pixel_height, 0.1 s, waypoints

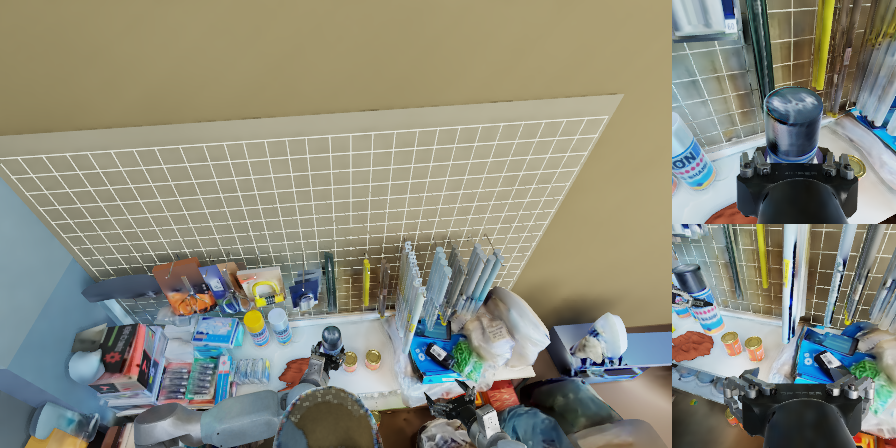R 275 1085 384, -29 56 77, 93 -1 36, 104. L -46 1100 527, 22 55 81, 96 4 -28, 67. Camera 1283, -2 71 70, 100 3 0

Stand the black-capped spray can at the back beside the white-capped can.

L326340182500489498459
